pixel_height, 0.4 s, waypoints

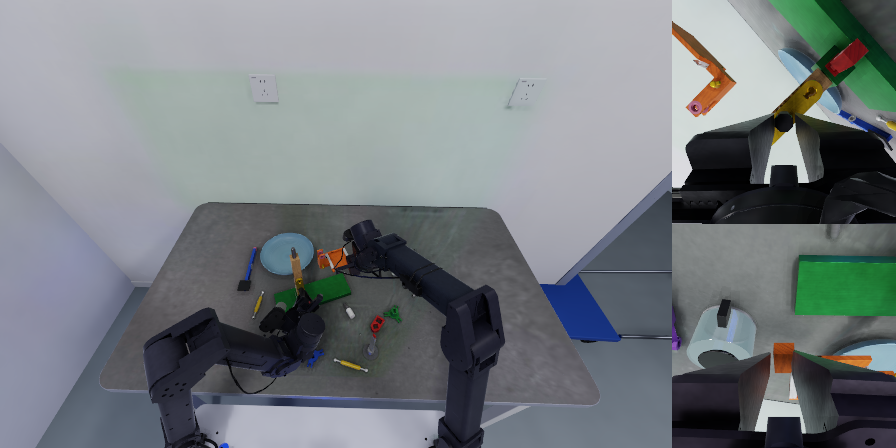R 66 705 514, -18 87 46, -93 0 -36, 16. L -100 737 430, -10 24 96, -65 71 -25, 16. Camera 849, 0 71 70, 100 0 0

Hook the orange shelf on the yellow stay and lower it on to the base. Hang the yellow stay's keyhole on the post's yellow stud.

R357266144500500500484 L302293111500500500484
